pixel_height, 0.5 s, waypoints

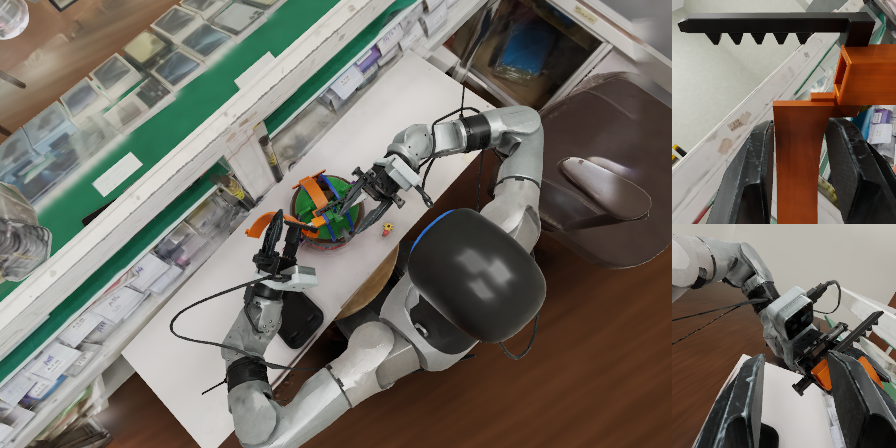R 23 614 157, -61 -9 -79, -73 -34 60, 33. L -80 642 169, 27 -25 93, 70 71 -1, 25. Camera 919, 0 97 24, 100 0 0

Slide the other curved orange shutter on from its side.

R345226292430518491499 L287218275499499500475
